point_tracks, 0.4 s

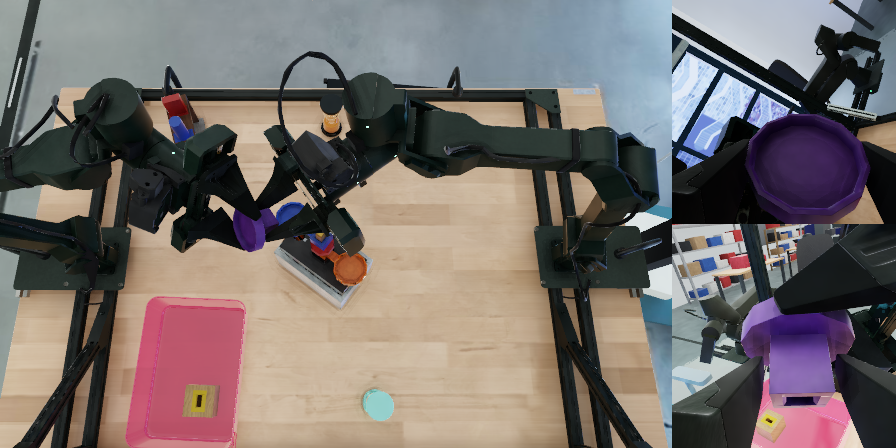R -88 -2 588, -82 57 -3, -54 -75 38, 37. L -108 4 576, 79 60 -13, -34 62 71, 56. Camera 932, -1 -31 -95
0: (344.3, 167.6, 0.592)
1: (276.2, 240.1, 0.577)
2: (254.1, 205.6, 0.599)
10: (172.9, 169.8, 0.592)
11: (240.5, 245.5, 0.603)
12: (253.7, 207.3, 0.549)

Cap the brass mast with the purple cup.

0: (354.4, 160.9, 0.594)
1: (287.1, 233.2, 0.579)
2: (264.4, 198.9, 0.601)
10: (172.9, 169.9, 0.592)
11: (243.6, 236.0, 0.588)
12: (249.7, 218.4, 0.563)
